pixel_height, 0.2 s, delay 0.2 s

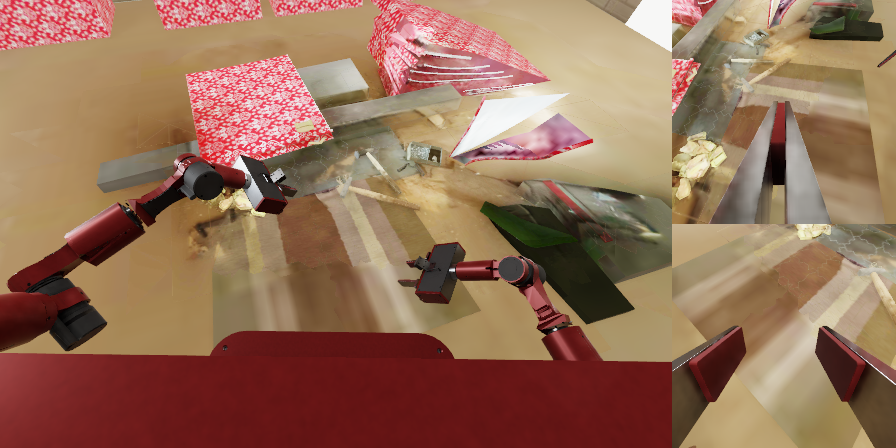R 216 827 394, -59 74 31, 46 -1 89, 59. L -114 679 566, 62 69 37, 50 1 -87, 0. Base. Camera 1072, 1 83 56, 100 -1 0

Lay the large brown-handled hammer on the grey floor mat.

R408273245500500500499 L291192393 B520497503
